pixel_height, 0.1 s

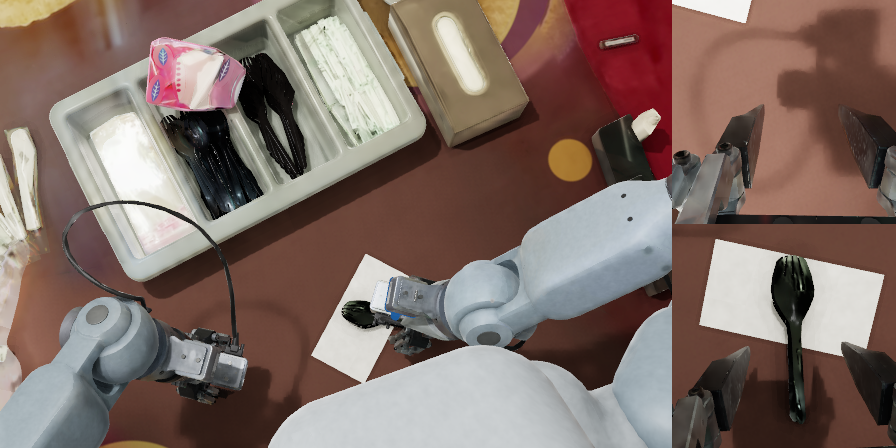R 88 1356 148, -28 96 6, 22 0 98, 62. L -145 1336 66, 36 93 -8, -22 0 -98, 48. Camera 1449, 0 98 21, 100 0 0

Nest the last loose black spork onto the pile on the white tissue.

R397316109500500500508 L234374113500500500501
